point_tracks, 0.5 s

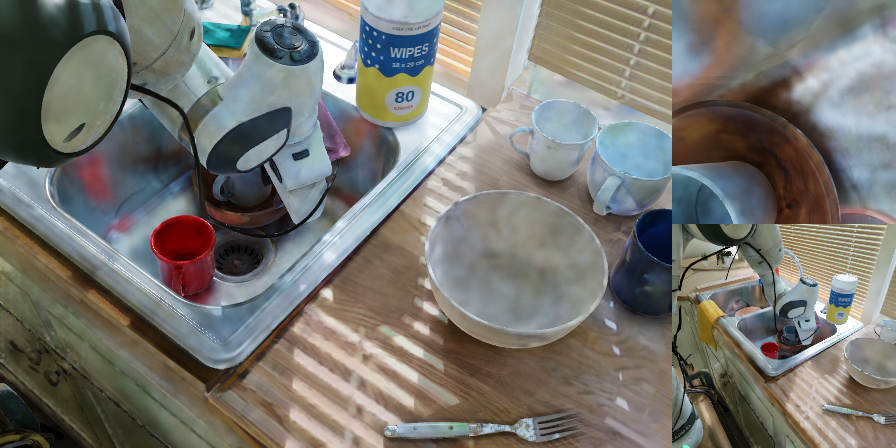R -93 -47 1065, -14 42 90, 45 83 -32, 35. Camera 900, 0 -64 -77
0: (277.4, 149.3, 0.957)
1: (264.0, 176.4, 1.073)
2: (280.0, 207.4, 1.056)

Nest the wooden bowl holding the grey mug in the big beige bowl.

0: (276.2, 150.5, 0.964)
1: (263.5, 176.9, 1.080)
2: (278.6, 207.1, 1.063)
